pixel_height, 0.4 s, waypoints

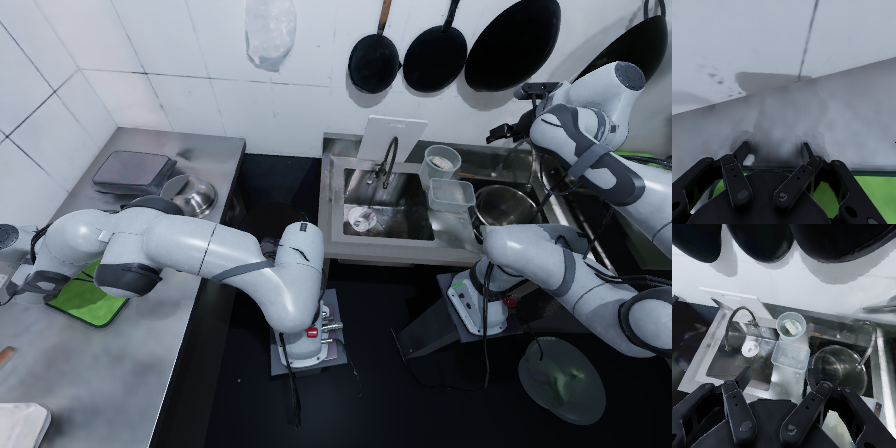R 567 549 711, -7 87 49, 99 -1 15, 88. L -894 948 390, -42 90 14, 33 0 94, 88. Camera 1274, 7 83 55, 100 -8 0

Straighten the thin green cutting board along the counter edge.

L052272327500499499500
